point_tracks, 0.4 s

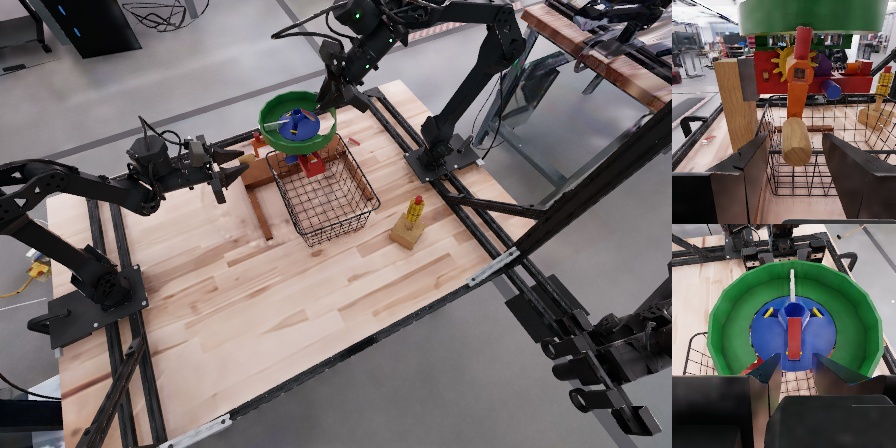R -29 -265 691, -68 51 53, -28 -84 46, 20. L -229 -153 772, 90 -31 29, 41 80 -43, 38. Camera 774, 1 -50 -87
0: (362.2, 58.7, 0.628)
1: (325.0, 108.5, 0.682)
2: (320.1, 96.2, 0.701)
10: (190.7, 174.2, 0.737)
11: (245.4, 169.7, 0.760)
12: (238.5, 152.5, 0.784)

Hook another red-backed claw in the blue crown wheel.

0: (362.2, 58.7, 0.628)
1: (325.0, 108.4, 0.682)
2: (320.2, 96.2, 0.701)
10: (193.1, 173.5, 0.738)
11: (247.6, 168.6, 0.761)
12: (240.6, 151.8, 0.786)
